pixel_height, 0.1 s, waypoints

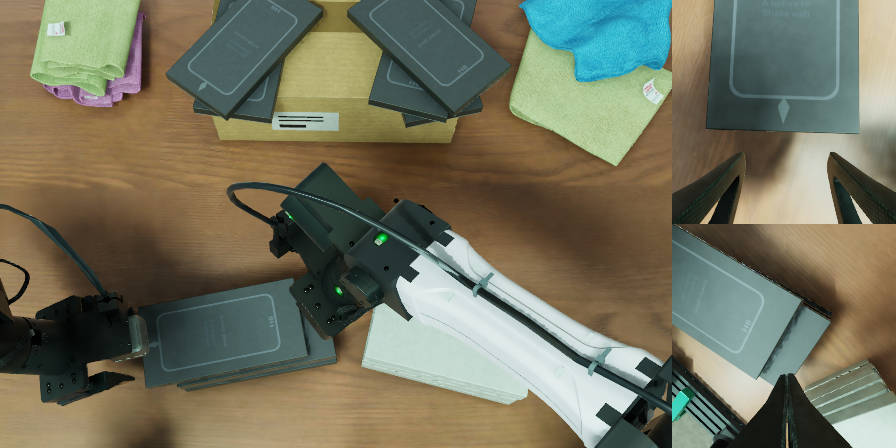R -17 779 195, -31 95 3, 74 22 64, 0. L -255 834 146, 49 87 9, 21 -2 -98, 59. Camera 904, 0 94 35, 100 0 0

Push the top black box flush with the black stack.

R322301125500500499500 L118353066501503503501
